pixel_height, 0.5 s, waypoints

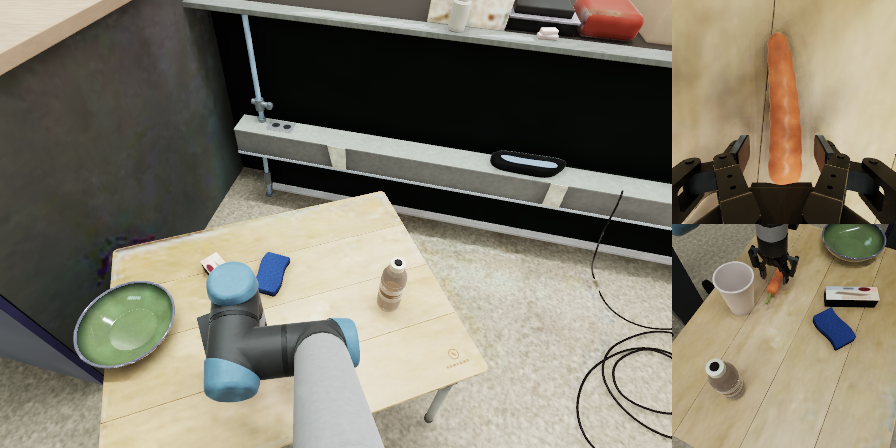R -150 785 307, 0 100 -1, -42 1 91, 58. Camera 825, 2 75 66, 100 -3 0

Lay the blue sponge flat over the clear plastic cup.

R248319125501456500527
